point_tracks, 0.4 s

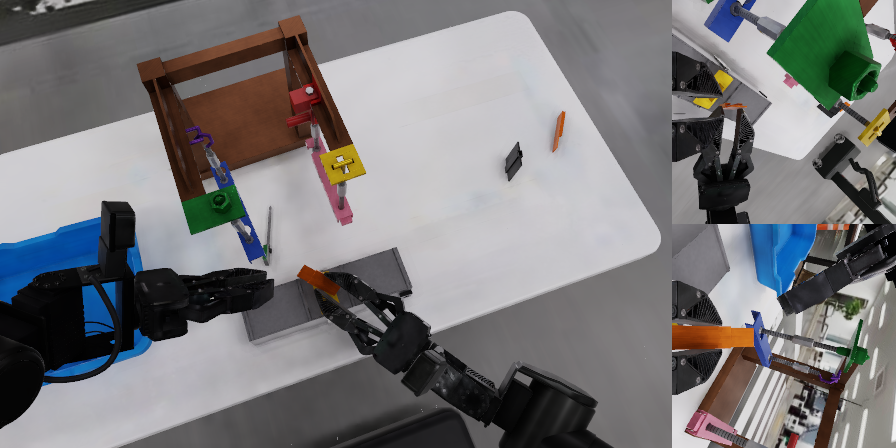R -10 93 706, -78 -53 33, 56 -83 -1, 22. L -102 83 651, 81 -9 57, 56 38 -74, 17. Camera 817, 0 -35 -94
0: (395.7, 336.6, 0.666)
1: (321.1, 298.8, 0.707)
2: (336.9, 275.4, 0.706)
10: (171.6, 300.8, 0.582)
11: (267.1, 291.5, 0.637)
12: (254.8, 278.6, 0.664)

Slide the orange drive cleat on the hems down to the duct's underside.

0: (390.6, 340.3, 0.662)
1: (318.5, 297.3, 0.699)
2: (325.9, 285.8, 0.699)
10: (171.6, 300.9, 0.582)
11: (267.0, 291.6, 0.637)
12: (254.9, 278.7, 0.664)
